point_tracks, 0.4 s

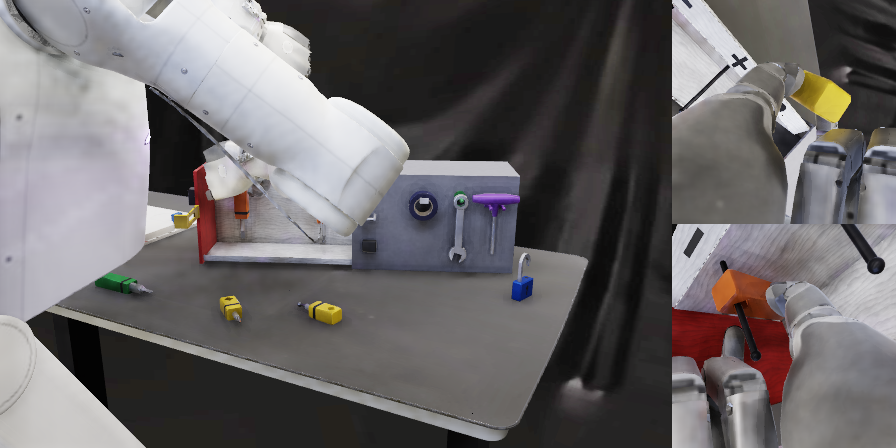R -173 -61 1126, 2 8 100, 100 8 -2, 32, tips -45 -79 197, -41 -117 196, -23 -77 97, -3 -80 91, 15 -86 82. L -80 -210 1131, 0 44 90, 100 -8 4, 22, tips -41 84 196, -41 114 196, -20 77 100, 0 78 93, 19 82 85. Camera 397, 0 -96 -29
0: (226.0, 179.5, 1.006)
1: (224.3, 188.5, 1.126)
2: (253.5, 190.6, 1.125)
3: (-0.045, -0.079, 0.197)
4: (-0.041, -0.117, 0.196)
5: (-0.023, -0.077, 0.097)
6: (-0.003, -0.080, 0.091)
7: (0.015, -0.086, 0.082)
10: (286.5, 61.5, 1.023)
11: (303.1, 105.6, 1.132)
12: (279.7, 107.3, 1.130)
13: (-0.041, 0.084, 0.196)
14: (-0.041, 0.114, 0.196)
15: (-0.020, 0.077, 0.100)
16: (0.000, 0.078, 0.093)
17: (0.019, 0.082, 0.085)

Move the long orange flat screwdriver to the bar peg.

0: (223.0, 180.7, 0.984)
1: (221.0, 189.6, 1.104)
2: (252.2, 192.0, 1.103)
4: (-0.041, -0.116, 0.195)
5: (-0.023, -0.077, 0.098)
7: (0.015, -0.087, 0.082)
10: (286.4, 61.6, 1.023)
11: (296.9, 106.1, 1.132)
12: (285.8, 107.0, 1.131)
13: (-0.041, 0.083, 0.196)
14: (-0.041, 0.113, 0.196)
